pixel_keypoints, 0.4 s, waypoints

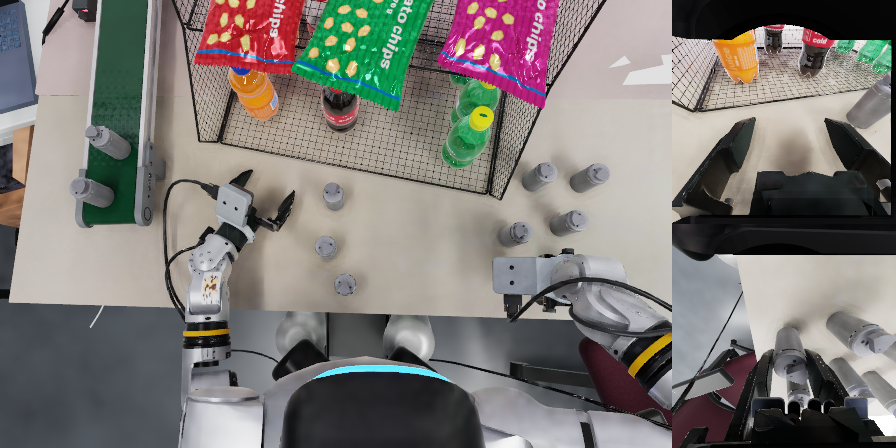R 305 89 632, 4 18 98, 6 -98 18, 35. L -114 -66 710, 47 -76 45, 88 44 -17, 82. Camera 707, -5 -18 -98

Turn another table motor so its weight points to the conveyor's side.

R737580500709601502685573498 L393524500
